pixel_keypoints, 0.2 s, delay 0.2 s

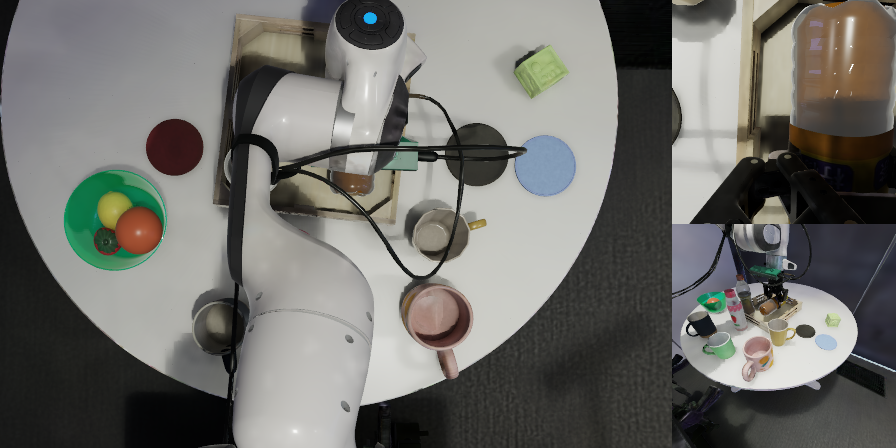R 27 -135 1010, -2 20 98, -100 -5 -1, 58. Camera 1078, 1 -5 -100

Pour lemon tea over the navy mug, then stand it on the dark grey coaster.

R523317501532362501506360501
